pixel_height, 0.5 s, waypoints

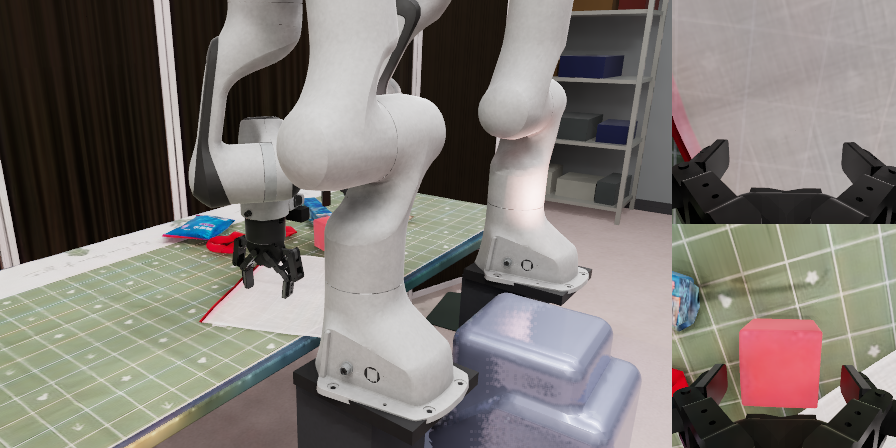R 3 372 1264, 0 100 2, 59 2 -80, 85. L -133 460 1001, -1 100 1, 85 1 -52, 85. Camera 467, 0 31 95, 100 0 0

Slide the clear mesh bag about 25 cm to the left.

R335230043497502500500 L212315002499526499499
